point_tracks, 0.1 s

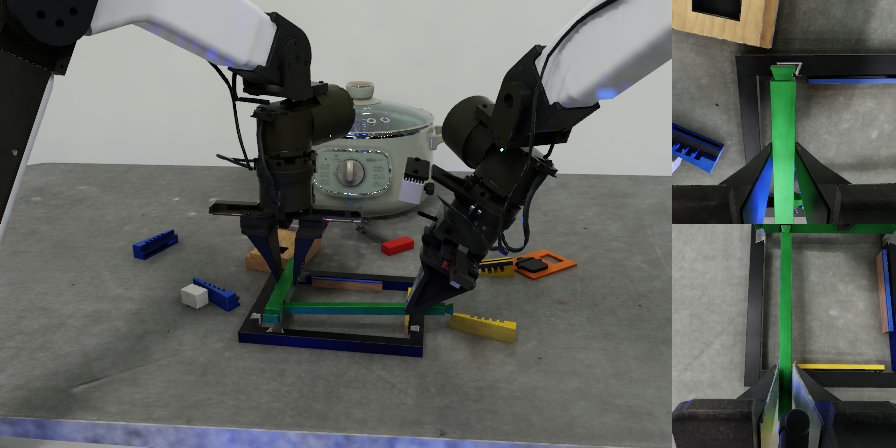R 83 81 680, -50 78 37, 15 -35 93, 10. L -55 58 750, 0 93 37, 99 6 -14, 16. Camera 368, 0 -93 -37
0: (483.9, 210.9, 0.635)
1: (415.4, 309.4, 0.666)
2: (416.5, 296.2, 0.694)
10: (284.8, 174.3, 0.705)
11: (302.9, 276.3, 0.747)
12: (272.1, 274.1, 0.752)

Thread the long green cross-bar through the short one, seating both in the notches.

0: (481.0, 211.2, 0.635)
1: (413.6, 307.4, 0.672)
2: (414.3, 298.4, 0.690)
10: (284.9, 174.4, 0.706)
11: (297.6, 275.9, 0.749)
12: (280.1, 274.9, 0.751)
